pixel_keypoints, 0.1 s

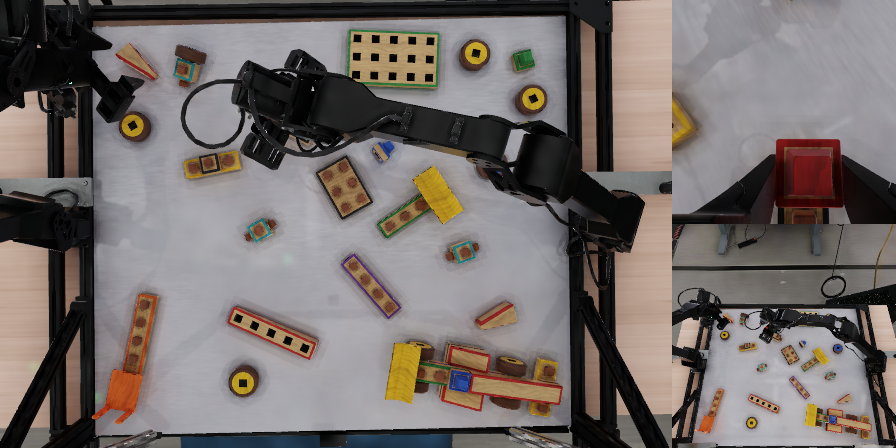R -109 -188 797, -44 -23 87, 46 -89 0, 31. L -358 -268 807, 38 -33 86, 66 75 0, 79. Camera 858, 0 0 -100

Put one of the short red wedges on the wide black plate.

R462334500432339500438322500 L227267502308297502268228502
